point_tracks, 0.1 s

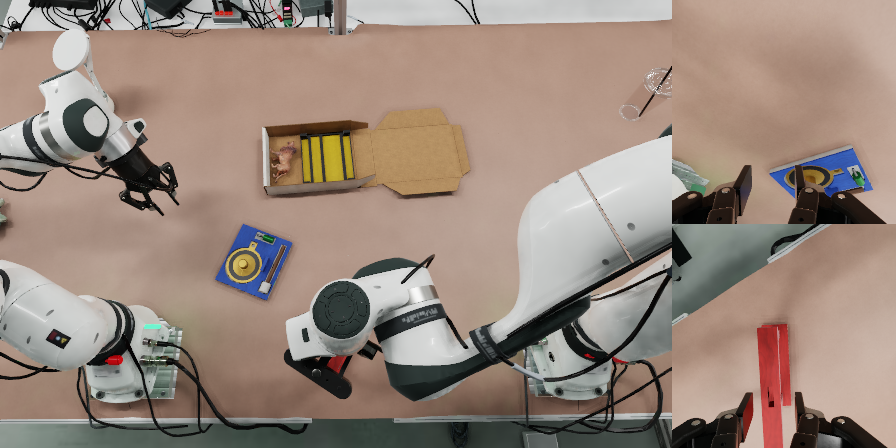R 13 232 801, 1 38 92, -86 -47 20, 40. L -418 -44 987, 33 67 67, 77 -60 22, 40. Camera 1037, -1 -34 -94
0: (343.1, 330.6, 0.691)
1: (355.5, 346.4, 0.795)
2: (330.0, 330.9, 0.807)
10: (135.9, 169.7, 0.907)
11: (178.3, 199.2, 0.993)
12: (157.4, 213.5, 0.980)

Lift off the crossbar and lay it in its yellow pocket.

0: (351.8, 330.3, 0.688)
1: (363.7, 343.0, 0.795)
2: (337.7, 328.3, 0.806)
10: (135.9, 169.7, 0.906)
11: (178.3, 199.3, 0.993)
12: (157.4, 213.5, 0.980)
